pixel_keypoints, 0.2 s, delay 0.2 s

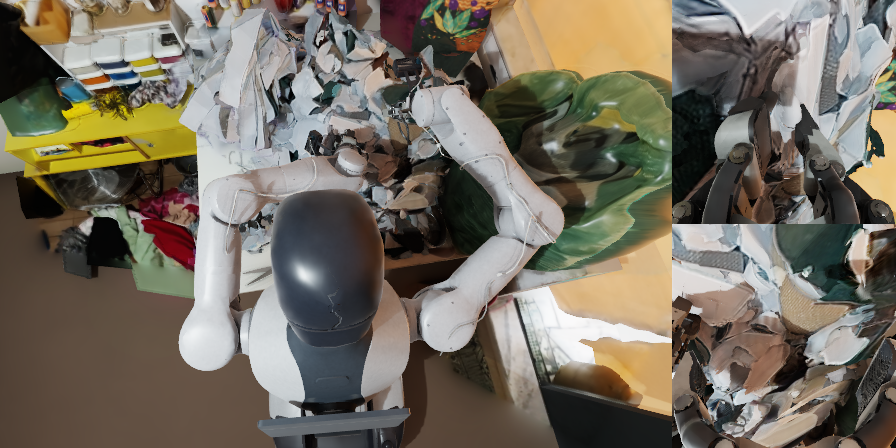R 194 -320 953, -12 -29 95, 98 -19 7, 121. L 32 -282 1089, 0 -61 79, 30 -76 -58, 12. Camera 1176, -1 -30 -95

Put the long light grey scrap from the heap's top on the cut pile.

L488399428496373441493381435
